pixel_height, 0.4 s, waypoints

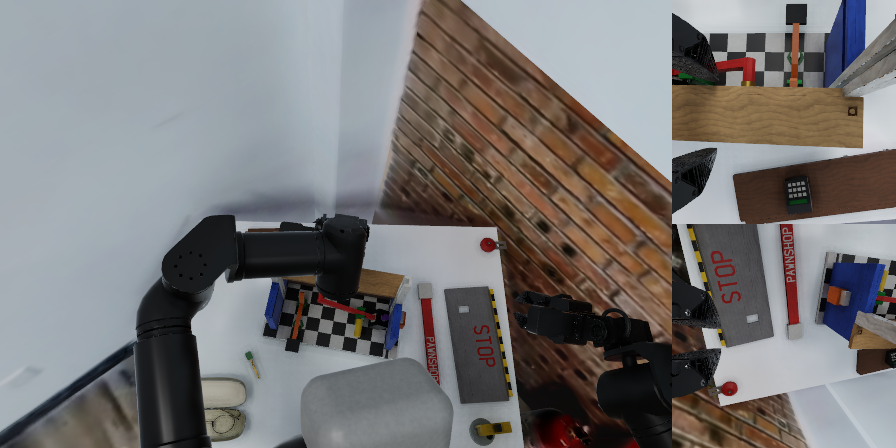R 404 1019 271, -29 86 41, 15 -38 91, 20. L 26 1109 367, -3 100 -1, 16 2 99, 67. Camera 1248, 2 91 41, 100 -2 0

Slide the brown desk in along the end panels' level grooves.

R519307229500500500501 L339276142499501499501
